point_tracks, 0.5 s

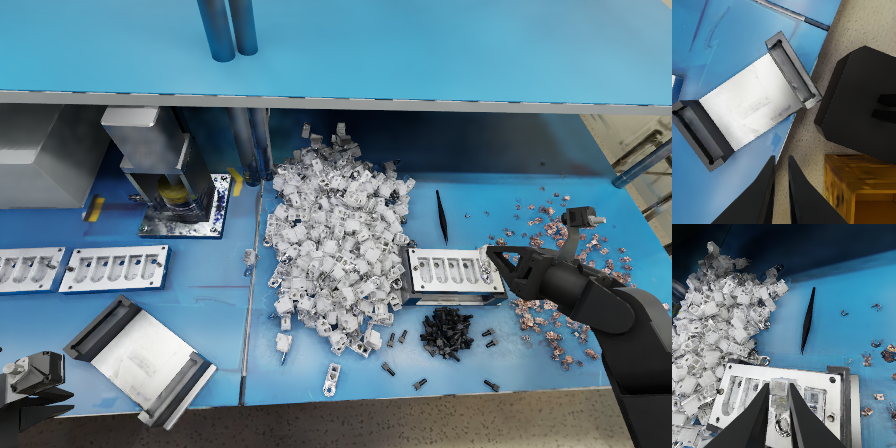R 261 46 504, -44 -34 83, 87 8 49, 15. L -306 199 343, 24 37 90, 41 80 -44, 10. Camera 553, 8 -50 -86
0: (577.1, 290.6, 0.404)
1: (490.1, 252.0, 0.495)
2: (503.1, 252.8, 0.512)
10: (-105.8, 428.7, 0.235)
11: (59.1, 419.0, 0.337)
12: (58.7, 390.7, 0.349)

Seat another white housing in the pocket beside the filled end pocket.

0: (567.6, 291.7, 0.413)
1: (485.9, 255.1, 0.508)
2: (493.3, 255.7, 0.518)
10: (-106.0, 428.8, 0.235)
11: (58.9, 418.8, 0.337)
12: (58.5, 390.8, 0.349)
